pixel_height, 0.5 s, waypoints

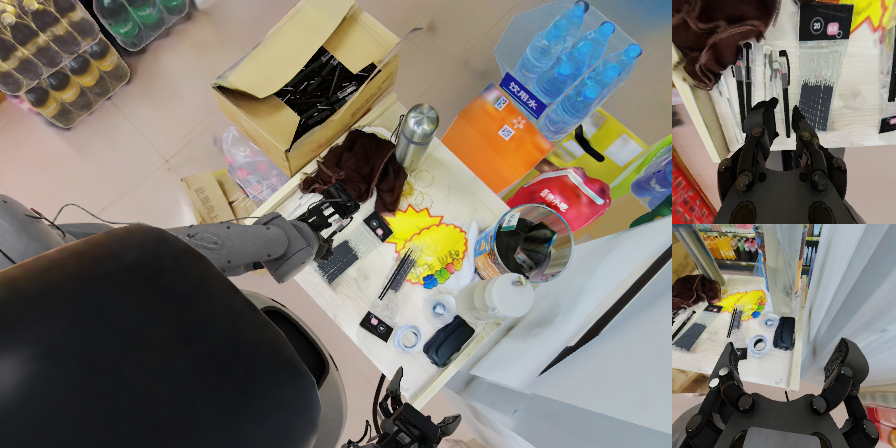R 164 951 -115, 60 26 76, 78 2 -62, 121. L -34 1037 177, 27 94 23, 65 0 -76, 17. Camera 1083, -1 98 19, 100 1 0

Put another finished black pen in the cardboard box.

L326239013499500501499
